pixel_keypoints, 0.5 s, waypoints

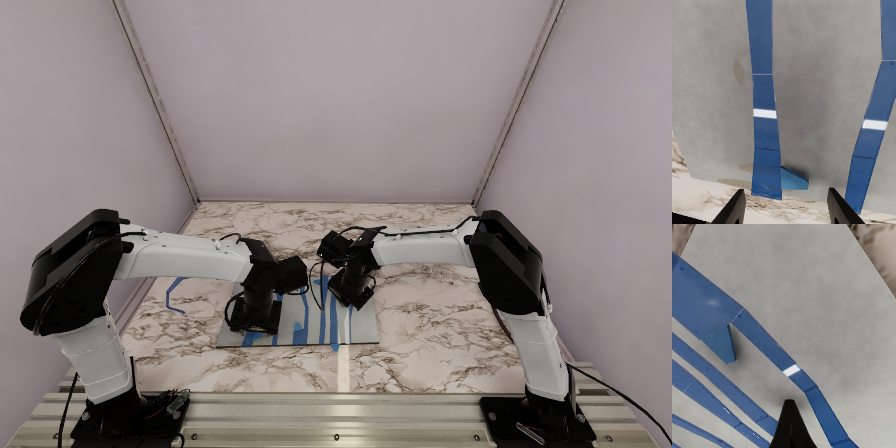R 23 215 717, -17 68 71, 74 57 -37, 0. L -192 259 640, -22 76 62, 98 15 17, 55. Camera 647, 2 -77 -64

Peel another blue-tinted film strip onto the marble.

R519595522510627516515634515 L422618509437662509403658507
